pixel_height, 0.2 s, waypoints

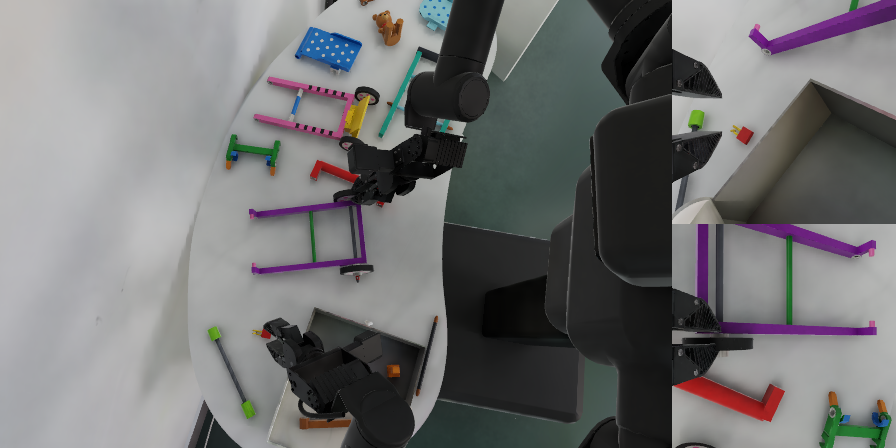R 46 897 291, -48 88 -4, -9 0 100, 12. L -122 883 -5, -53 80 29, 13 42 -90, 33. Camera 963, 0 97 24, 100 0 0

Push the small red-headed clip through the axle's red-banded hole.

R358192067500500500488 L273336064472521503501
